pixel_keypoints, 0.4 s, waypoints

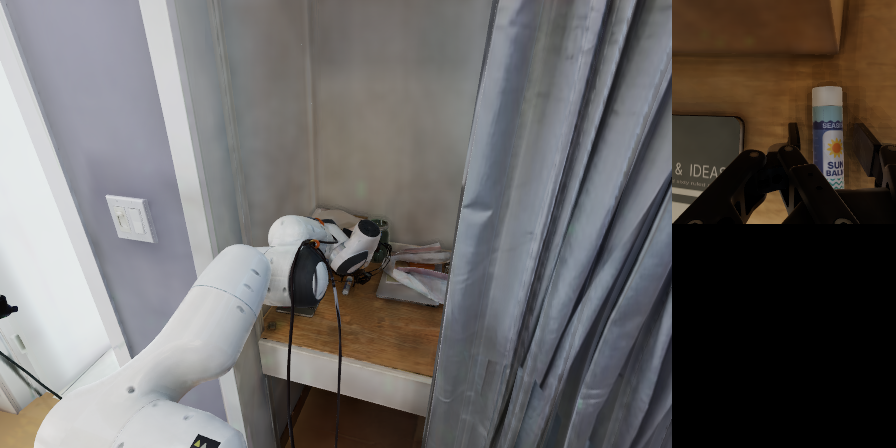R 45 213 1289, -16 61 78, 94 35 -7, 43. Camera 782, -1 -90 -44

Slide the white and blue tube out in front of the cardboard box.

R519563505503583505521593504
